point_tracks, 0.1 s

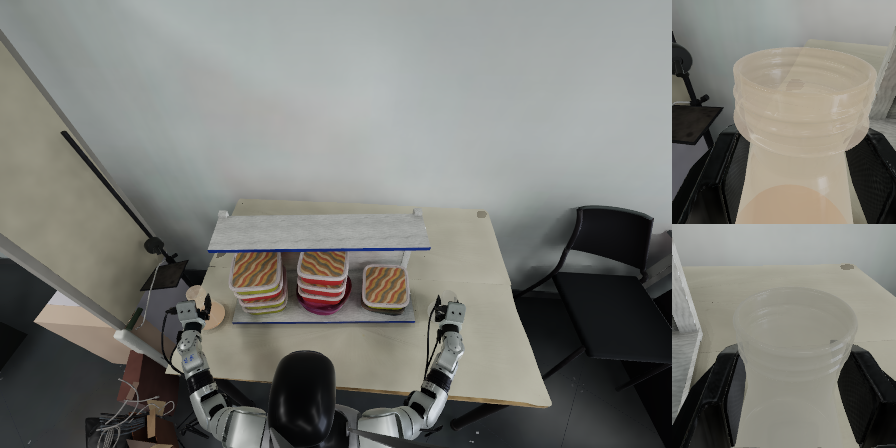R 362 246 974, 19 -66 73, 98 13 -14, 47. L -449 243 980, -14 -63 76, 99 -13 8, 50. Camera 1016, -1 -65 -76
0: (450.4, 333.3, 0.886)
1: (436.5, 297.6, 0.978)
2: (457.6, 301.0, 0.969)
10: (191.1, 331.1, 0.889)
11: (210.3, 296.4, 0.983)
12: (188.4, 299.5, 0.977)

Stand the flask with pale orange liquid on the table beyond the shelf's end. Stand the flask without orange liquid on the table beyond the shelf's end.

0: (449.9, 333.2, 0.895)
1: (437.9, 298.4, 0.987)
2: (454.7, 300.8, 0.979)
10: (191.5, 330.0, 0.895)
11: (207.9, 295.8, 0.988)
12: (191.2, 298.0, 0.983)
